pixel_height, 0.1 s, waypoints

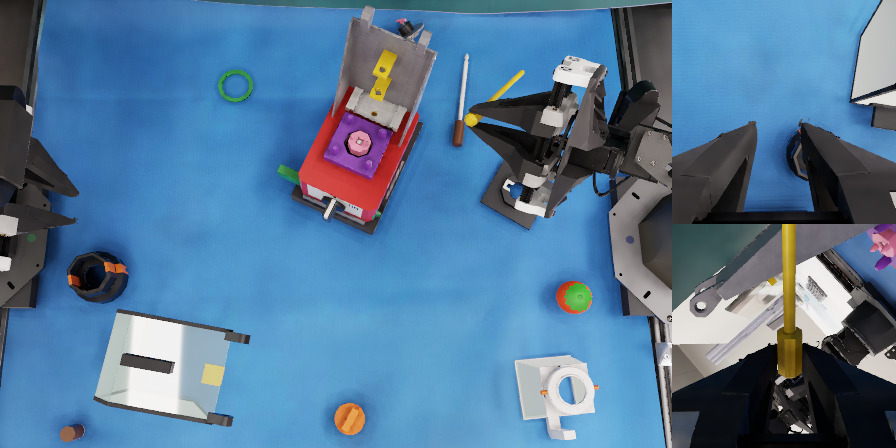R 155 561 239, -84 33 44, -5 75 -66, 11. L -257 563 146, 49 87 -1, 0 -1 -100, 22. Camera 790, 1 97 22, 100 -1 0

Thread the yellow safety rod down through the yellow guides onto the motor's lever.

R481117232500501501489 L066206227500499501501
